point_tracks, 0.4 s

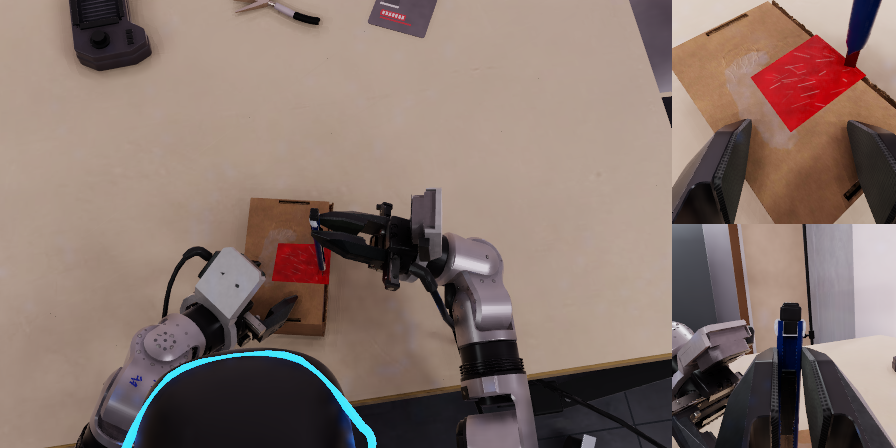R -13 4 704, -93 -24 -28, 8 -88 48, 14. L -73 68 785, 56 -35 75, 74 62 -26, 56. Camera 815, 1 -39 -92
0: (429.9, 255.1, 0.737)
1: (321.8, 242.9, 0.696)
2: (324.9, 213.4, 0.712)
10: (195.0, 334.4, 0.695)
11: (295.6, 306.5, 0.775)
12: (247.4, 263.0, 0.795)

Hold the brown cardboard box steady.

0: (430.5, 232.7, 0.750)
1: (325.3, 209.9, 0.714)
2: (327.7, 193.3, 0.724)
10: (195.3, 338.2, 0.700)
11: (294.8, 313.4, 0.781)
12: (246.7, 270.0, 0.803)
